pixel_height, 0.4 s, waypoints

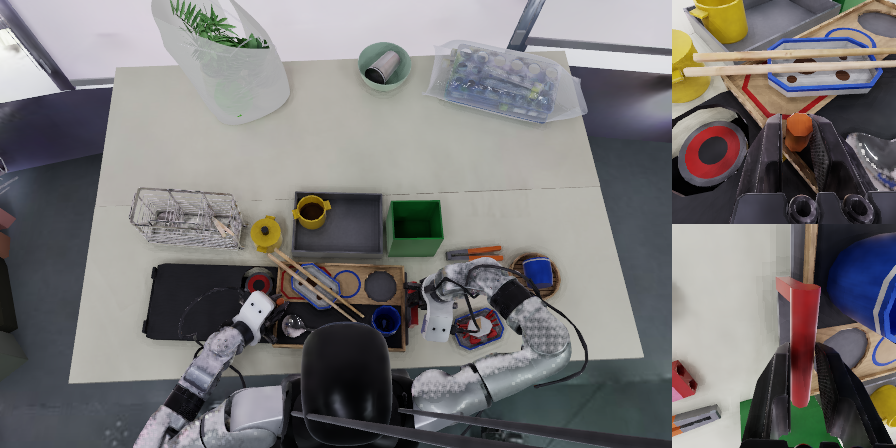R 162 1027 239, -33 94 2, -94 -34 3, 15. L -108 1041 243, 57 50 65, 75 0 -66, 17. Camera 1103, 0 93 37, 100 0 0

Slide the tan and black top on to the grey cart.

R413302075499501501485 L289304062500505499494
